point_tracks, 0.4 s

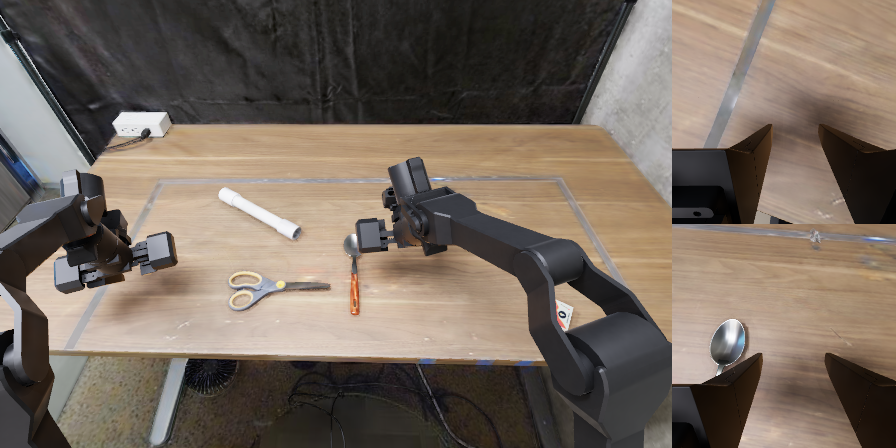R 127 25 751, -6 13 99, 99 -9 7, 57. L -382 95 704, -10 41 91, 94 -25 21, 43. Camera 632, -2 -68 -73
0: (414.4, 229.8, 0.632)
1: (379.8, 238.4, 0.748)
2: (417.4, 234.8, 0.753)
10: (105.0, 252.3, 0.595)
11: (151.9, 269.5, 0.711)
12: (116.6, 278.7, 0.697)

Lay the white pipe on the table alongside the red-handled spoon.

0: (533.2, 262.0, 0.580)
1: (491.0, 264.1, 0.704)
2: (535.0, 274.8, 0.686)
10: (104.9, 252.4, 0.596)
11: (152.2, 269.4, 0.711)
12: (116.3, 278.8, 0.697)
